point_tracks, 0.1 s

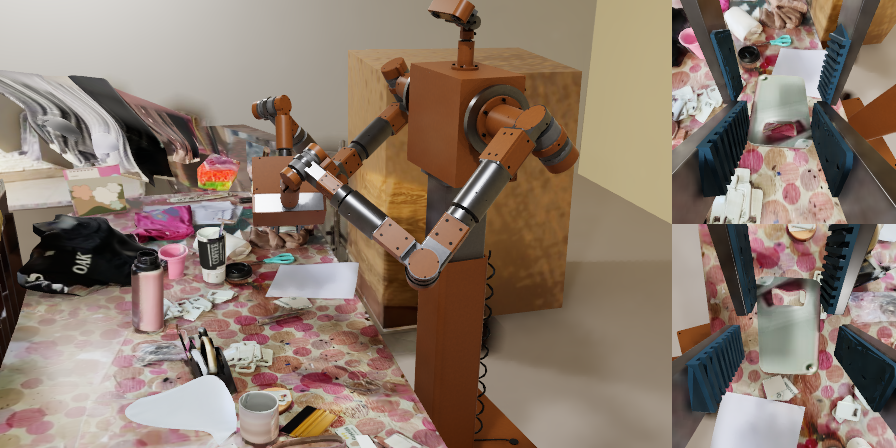R -116 0 1826, 4 100 -8, -100 3 -9, 62. L -113 8 1790, -8 34 94, 99 -4 10, 40. Camera 904, 0 -94 -34
0: (285.4, 173.9, 1.836)
1: (304.5, 223.4, 1.830)
2: (269.8, 224.5, 1.822)
10: (288.9, 208.8, 1.677)
11: (300.4, 226.8, 1.793)
12: (274.8, 227.7, 1.787)

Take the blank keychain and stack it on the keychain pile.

0: (285.1, 163.7, 1.845)
1: (304.3, 212.9, 1.839)
2: (269.7, 214.1, 1.831)
10: (289.0, 208.8, 1.677)
11: (299.4, 226.8, 1.793)
12: (275.9, 227.6, 1.787)
